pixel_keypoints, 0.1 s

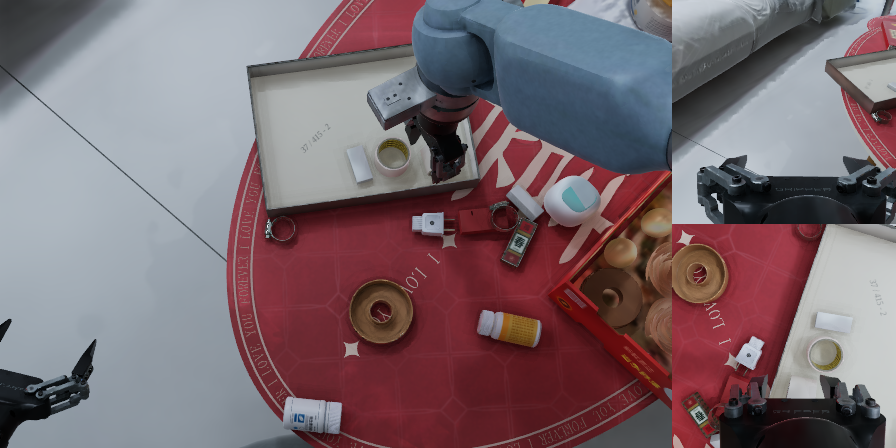R 113 -81 1070, -2 32 95, -46 -85 28, 58. L -329 122 972, 20 -60 77, 97 22 -9, 104. Camera 1101, 0 -25 -97

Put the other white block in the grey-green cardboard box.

R620360496631457495595381498
